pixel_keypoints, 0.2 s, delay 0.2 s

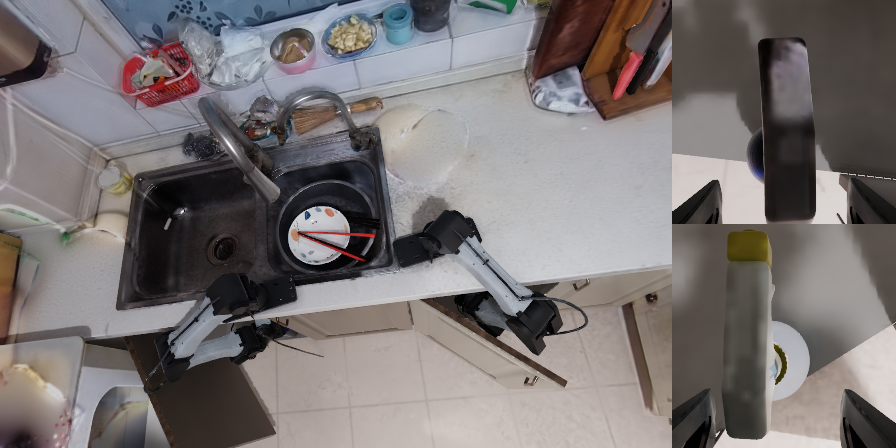R 465 237 1327, 36 -7 93, 87 37 -31, 61. L -229 357 1428, 8 -10 99, 95 -28 -11, 62. Camera 928, -21 -38 -90

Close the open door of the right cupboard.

R638621492627599494653617491 L428665497450644497426653498
